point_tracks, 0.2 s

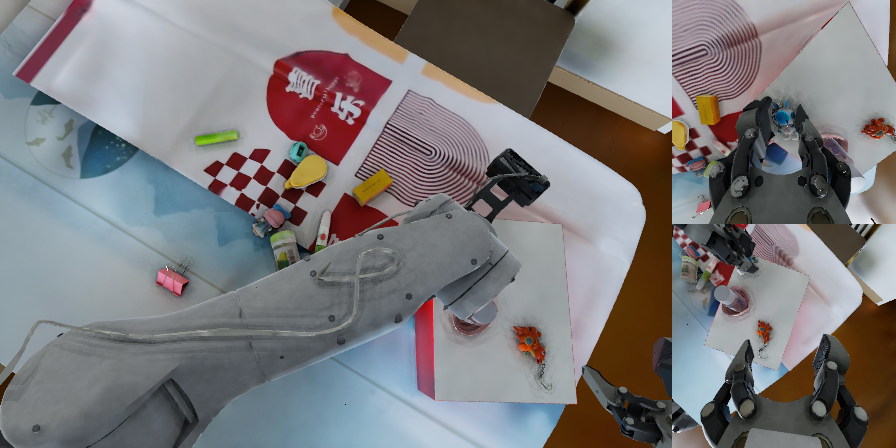R 339 160 511, -22 -53 82, 96 -29 7, 87. L 200 21 631, 37 -4 93, 67 70 -24, 28. Camera 754, 0 -22 -97
0: (717.6, 457.4, 0.412)
1: (580.8, 373.0, 0.507)
2: (662.5, 345.3, 0.515)
10: (465.0, 245.1, 0.519)
11: (484.6, 250.1, 0.625)
12: (460.1, 227.0, 0.636)

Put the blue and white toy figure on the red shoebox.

0: (717.5, 457.4, 0.412)
1: (580.7, 373.0, 0.507)
2: (662.5, 345.1, 0.514)
10: (464.9, 247.6, 0.524)
11: (483.0, 251.0, 0.630)
12: (461.8, 230.9, 0.640)
